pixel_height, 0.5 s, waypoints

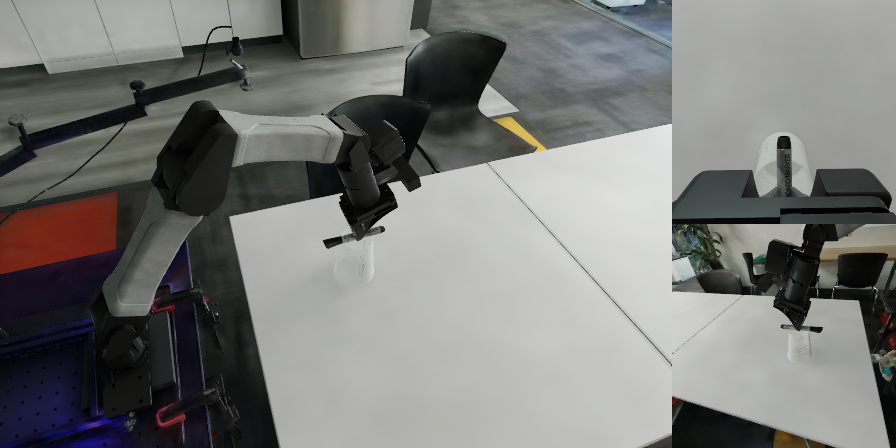R 56 645 584, 31 95 10, 34 -1 -94, 13. Camera 773, 1 73 69, 100 -2 0

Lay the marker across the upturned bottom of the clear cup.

R356232133500501501520
